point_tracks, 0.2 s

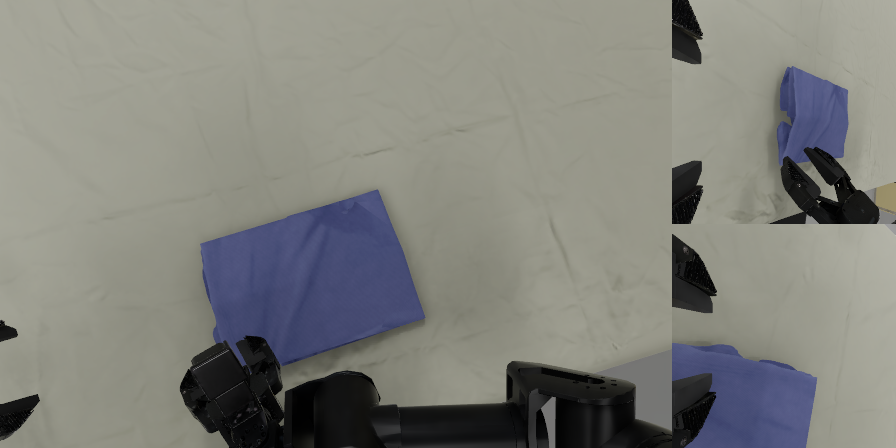R -164 189 953, -39 -31 87, 85 -48 21, 55. L -395 182 880, 72 -15 68, 42 87 -25, 82. Camera 1049, 0 -27 -96
0: (242.7, 403.3, 0.849)
1: (196.4, 371.1, 0.945)
2: (243.4, 343.3, 0.961)
10: (-68.7, 392.1, 0.798)
11: (46.7, 399.6, 0.867)
12: (22.6, 327.4, 0.893)

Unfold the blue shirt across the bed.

0: (243.1, 403.6, 0.854)
1: (197.2, 371.3, 0.951)
2: (243.5, 343.9, 0.966)
10: (-68.7, 392.2, 0.798)
11: (46.7, 399.6, 0.867)
12: (22.7, 327.4, 0.893)
